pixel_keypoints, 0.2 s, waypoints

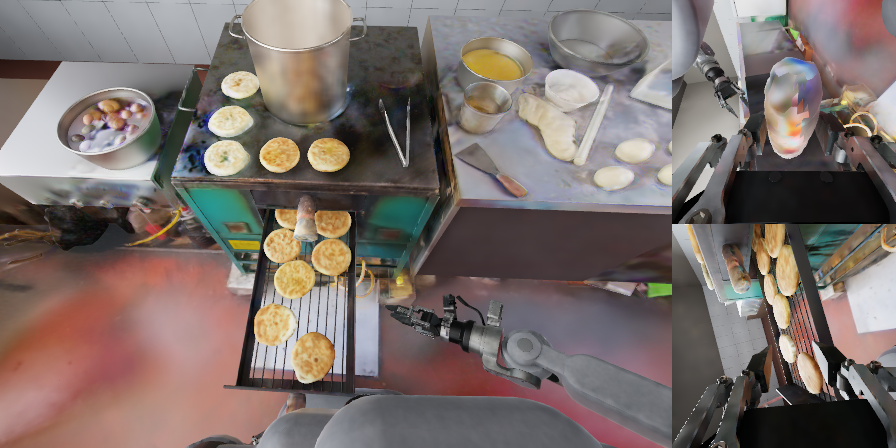R 141 220 800, -82 -14 55, 38 59 71, 49. L -92 483 777, 86 -30 42, -26 45 85, 46. Camera 948, 0 -48 -88

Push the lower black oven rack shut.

R603653500552621496559639503 L418814517463772510467774521
